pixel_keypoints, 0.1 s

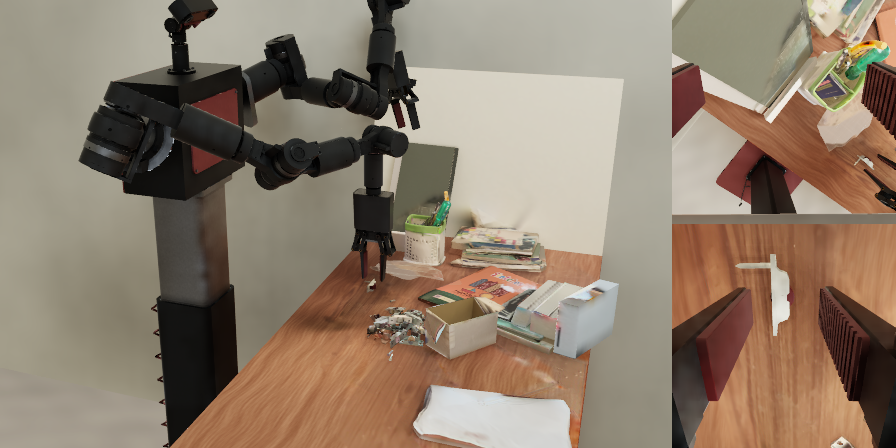R 95 126 2034, 2 93 37, 93 12 -35, 40. L 206 -268 2246, 28 93 26, 34 16 -93, 86. Camera 860, 0 -94 -34

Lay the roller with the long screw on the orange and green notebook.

R537516502527579502546583503
